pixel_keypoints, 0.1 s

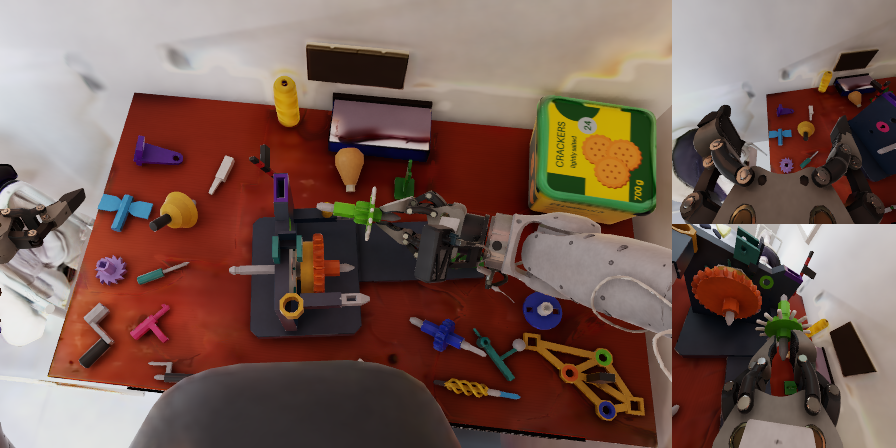R 69 -12 732, -94 -21 28, 16 -97 -21, 18. L -372 -59 623, 24 -77 59, 97 25 -7, 121. Camera 852, 0 -37 -93

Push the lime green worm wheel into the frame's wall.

R623508511540505504541485508
